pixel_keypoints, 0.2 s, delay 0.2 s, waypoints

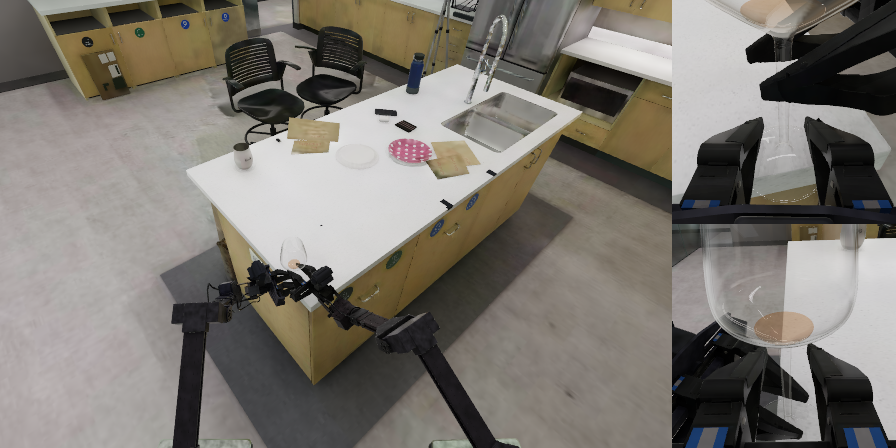R -139 148 1133, -67 -49 55, 74 -47 48, 32. L -134 191 1173, 85 -15 50, 46 65 -60, 33. Camera 1013, 4 -70 -71

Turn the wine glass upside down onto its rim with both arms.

R481600501453573504463562500 L428597501463591503459578498
